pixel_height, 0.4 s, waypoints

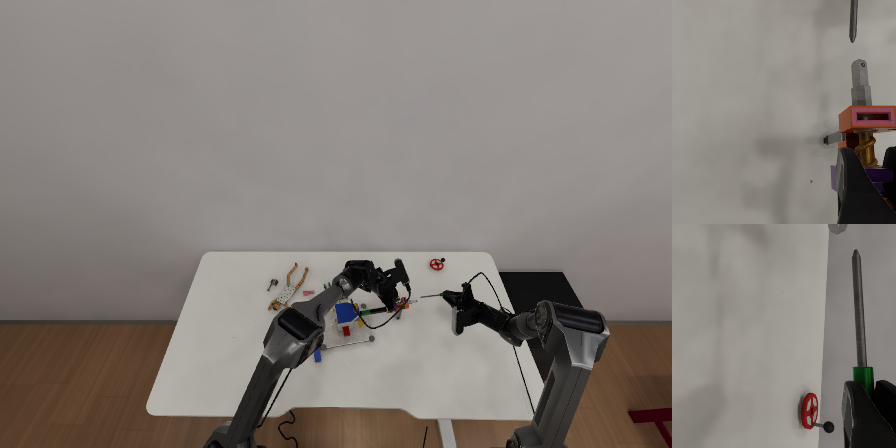R 349 893 481, -50 47 73, -9 -86 50, 9. L 176 870 468, 54 84 9, 18 -1 -98, 17. Camera 1019, -1 75 67, 100 2 0

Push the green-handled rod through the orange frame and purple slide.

R437302123499490507491 L395296149500500500483
